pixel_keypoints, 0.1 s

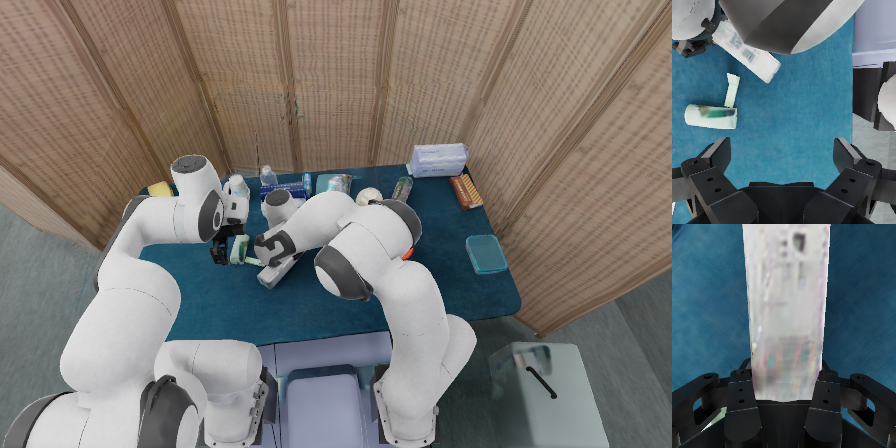R -165 104 1263, -1 54 84, 80 51 -32, 38. L -299 67 988, 0 58 81, 3 81 -58, 85. Camera 1172, 1 -54 -84

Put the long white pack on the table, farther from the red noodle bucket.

R450517499444533503463554495
